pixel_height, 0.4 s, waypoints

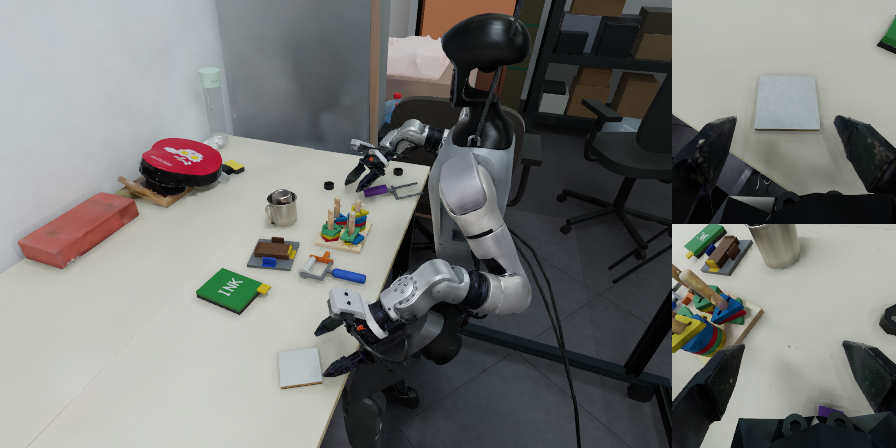R 49 573 1014, -69 57 -44, -33 30 90, 83. L -17 584 467, -81 57 -13, -16 0 99, 83. Camera 627, 0 57 82, 100 0 0

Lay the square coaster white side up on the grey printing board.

L319363012500499499500
